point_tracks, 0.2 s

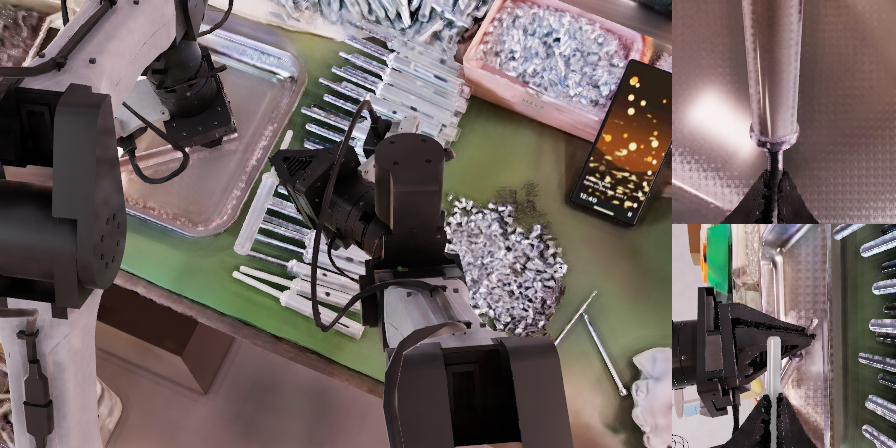R -53 -63 831, -67 -46 58, 28 56 78, 5. L -137 -95 910, 11 41 91, -32 -85 42, 5. Camera 813, 0 -41 -91
0: (366.7, 216.4, 0.762)
1: (279.3, 153.6, 0.821)
2: (287.6, 169.1, 0.841)
10: (180.3, 75.4, 0.802)
11: (208.3, 128.8, 0.915)
12: (214.1, 147.1, 0.905)

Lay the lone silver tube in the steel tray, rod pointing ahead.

0: (368.3, 201.1, 0.739)
1: (279.6, 128.9, 0.791)
2: (285.8, 140.8, 0.808)
10: (179.6, 72.6, 0.809)
11: (206.3, 125.1, 0.923)
12: (211.1, 139.8, 0.915)
